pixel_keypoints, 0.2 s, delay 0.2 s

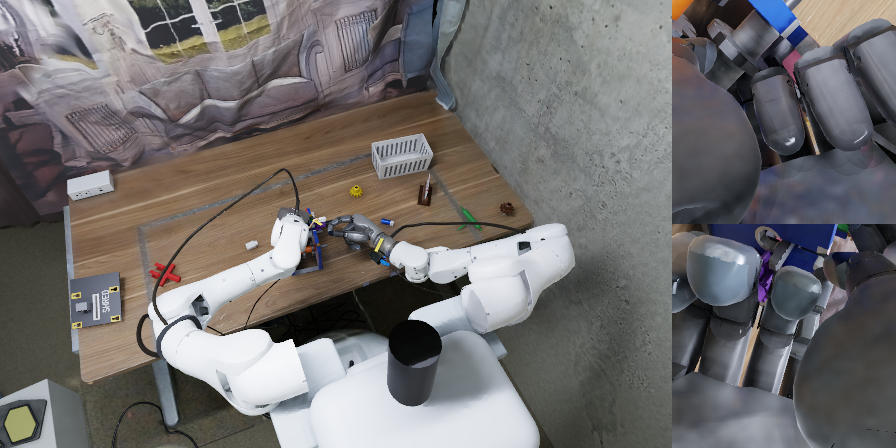R -22 19 1313, -98 19 6, 2 42 -91, 0, tips -40 -162 224, -40 -167 224, -8 -128 156, 13 -124 144, 20 -139 139. L -109 39 1358, -14 64 76, -28 -76 59, 17, tips -50 158 222, -50 183 223, -16 144 139, 0 148 130, 17 150 127. Camera 1238, 0 -55 -83

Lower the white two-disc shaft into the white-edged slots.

R532498500t500500500i500500500m500500500 L468481504464515500466522507t500500500i500500500r500500500l500500500
